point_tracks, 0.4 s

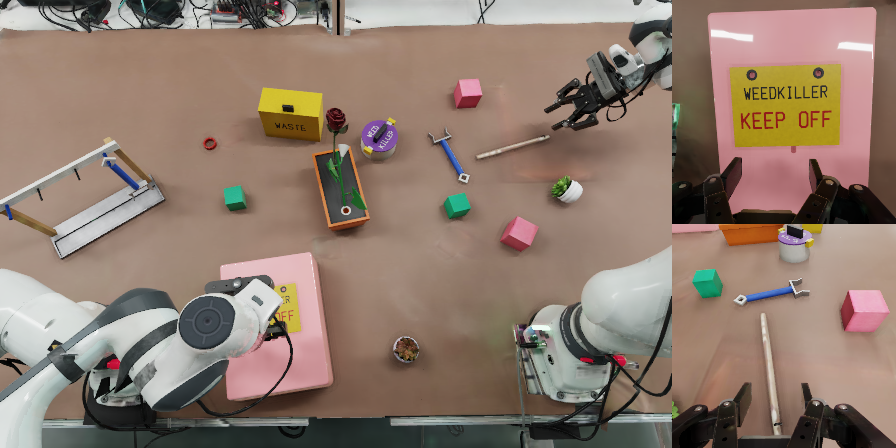R 602 -294 1106, -64 35 68, -15 -93 34, 52. L -164 238 845, 0 31 95, 99 -12 4, 70. Camera 1045, 0 -34 -94
0: (599.8, 93.3, 1.024)
1: (556.9, 129.2, 1.093)
2: (548.2, 107.5, 1.118)
10: (246.4, 332.8, 0.731)
11: (279.7, 333.2, 0.847)
12: (237.3, 338.7, 0.843)

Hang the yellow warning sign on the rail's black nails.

0: (593.1, 99.8, 1.053)
1: (553.9, 136.5, 1.115)
2: (542.4, 115.5, 1.139)
10: (256.7, 340.5, 0.757)
11: (287.8, 340.6, 0.872)
12: (246.7, 347.1, 0.868)
